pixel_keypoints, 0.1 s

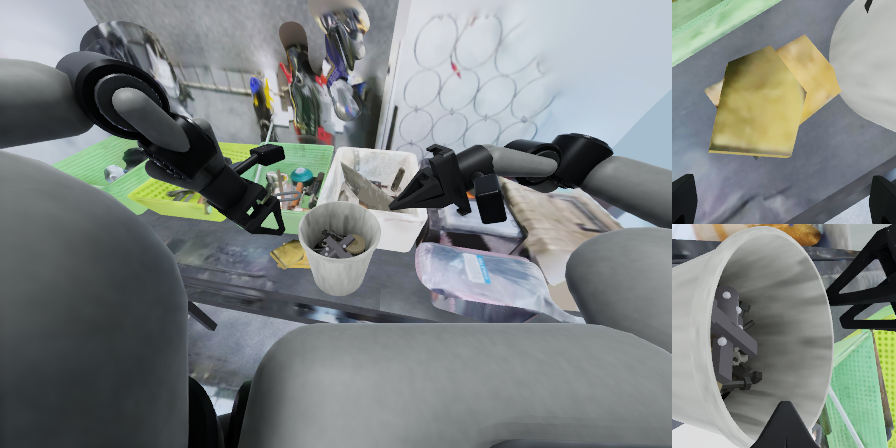R 96 -31 339, -87 43 23, -49 -77 -41, 0. L -128 -1 403, 37 50 78, 75 33 -57, 66. Base. Camera 424, 0 -70 -72

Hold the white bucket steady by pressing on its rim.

R621443509549503500544489501 L391400382447491438431475389 B500500502
